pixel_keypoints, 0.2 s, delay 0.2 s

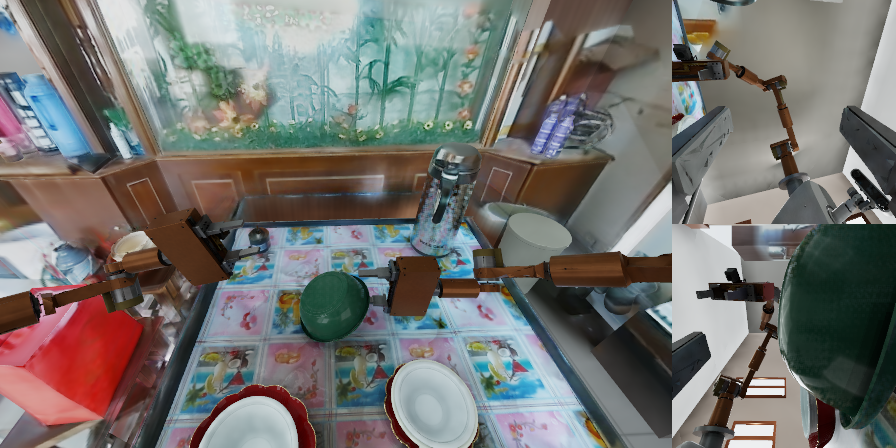R 60 142 601, -100 -1 -1, -1 78 62, 83. L -172 27 510, 97 -20 -15, -25 -76 -60, 60. Base. Camera 597, 0 -78 -62

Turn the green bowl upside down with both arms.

R584590492528576516533620519 L354538499401499503418541496 B500500500
